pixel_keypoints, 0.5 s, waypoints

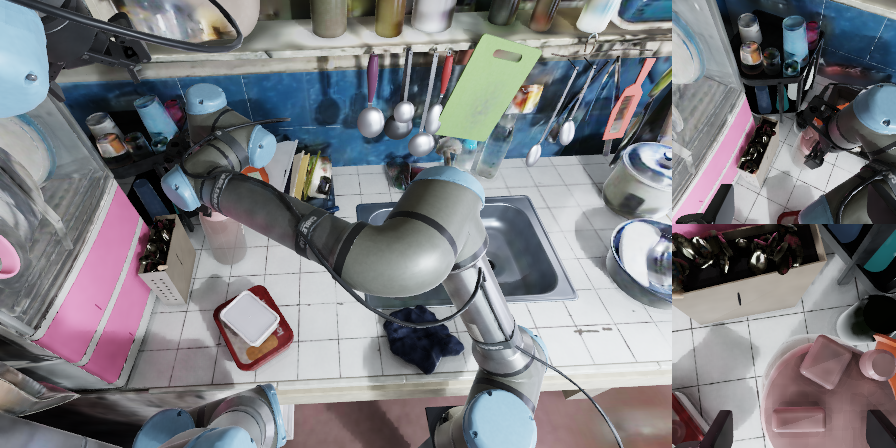R -319 -55 918, -23 60 77, 10 -77 63, 86. L -316 -184 471, -25 13 96, 88 -37 28, 88. Camera 934, -2 -63 -77

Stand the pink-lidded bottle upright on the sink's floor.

R376418498377473527379463471 L218205500306279500220311500
